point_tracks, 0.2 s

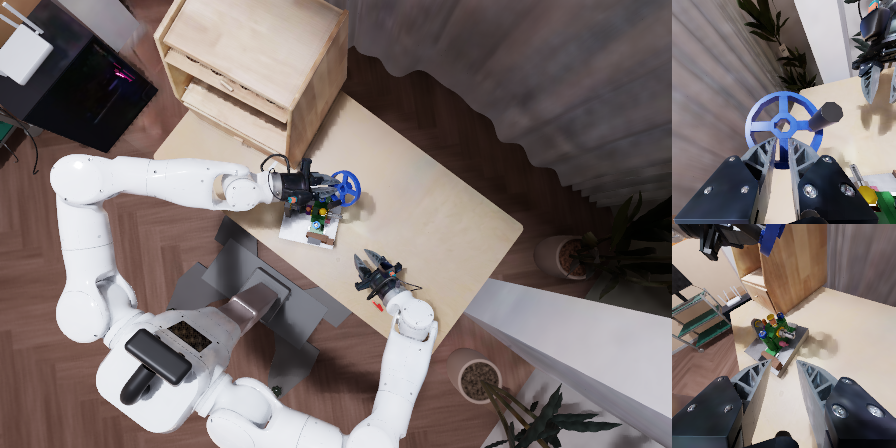R 78 96 1080, -51 -61 60, 86 -38 35, 31. L -4 -102 982, 90 -6 42, -16 87 46, 12. Camera 1280, 0 -5 -100
0: (386.8, 285.5, 1.007)
1: (355.1, 260.1, 1.071)
2: (369.7, 252.9, 1.089)
10: (291.7, 186.7, 0.931)
11: (333.6, 191.4, 0.989)
12: (335.4, 180.5, 0.975)

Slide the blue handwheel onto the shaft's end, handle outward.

0: (386.8, 285.5, 1.008)
1: (355.2, 260.0, 1.071)
2: (369.5, 253.0, 1.089)
10: (292.2, 187.1, 0.926)
11: (334.5, 191.3, 0.981)
12: (336.2, 184.7, 0.971)
